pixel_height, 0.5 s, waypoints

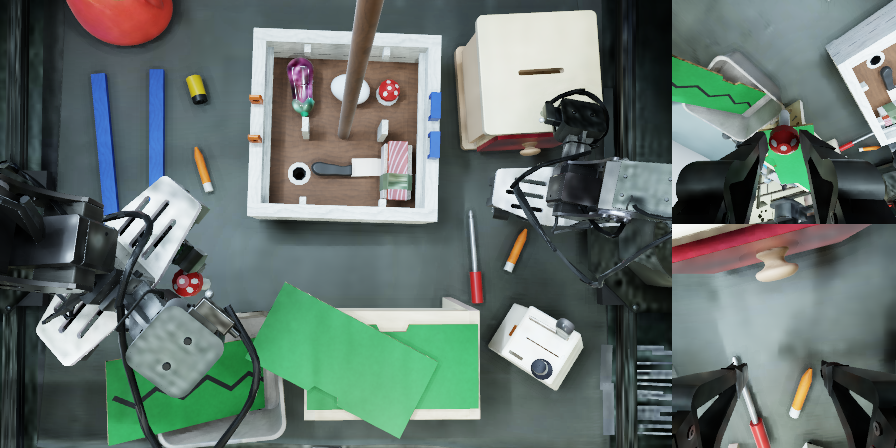R 268 649 41, 1 100 0, 99 -1 -17, 59. L -130 465 -39, 26 94 -24, 63 2 78, 27. Camera 701, 3 100 3, 100 -3 0

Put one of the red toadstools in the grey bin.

R521209052500500500501 L182370169491528489473
